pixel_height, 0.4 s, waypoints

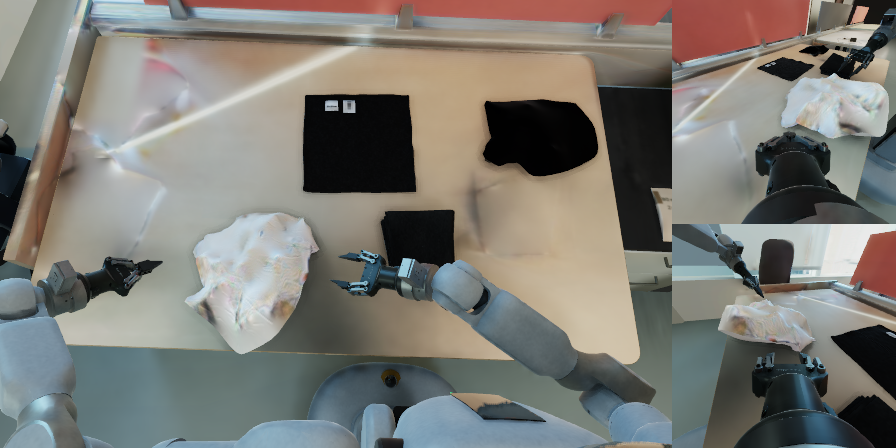R 14 1001 241, -78 56 27, 33 0 95, 57. L -405 1001 255, 59 66 47, 63 0 -78, 0. Camera 1092, 1 94 33, 100 -1 0

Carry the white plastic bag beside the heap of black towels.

R321276027500499499499 L179272028500501501500
